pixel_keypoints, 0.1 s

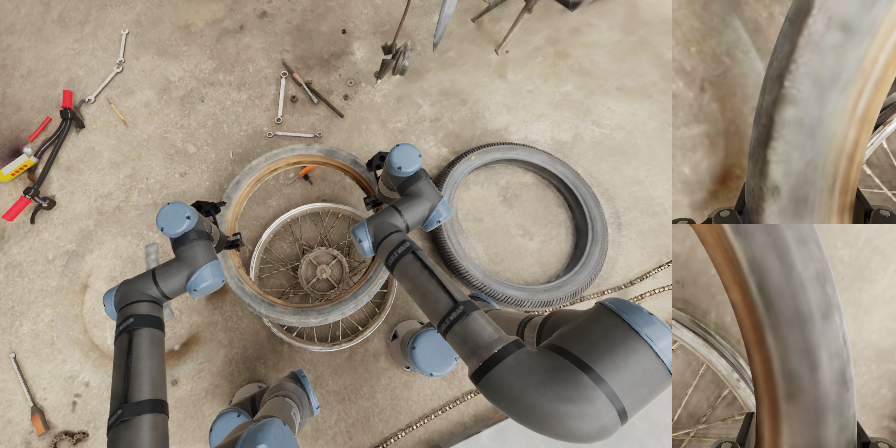R 148 -58 972, 0 27 96, 95 -29 8, 61. L -324 82 928, 1 30 95, 96 -28 8, 65. Camera 1051, 0 -29 -96

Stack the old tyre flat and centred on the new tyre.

R562449501549474503561468499 L386524502408536500393542504
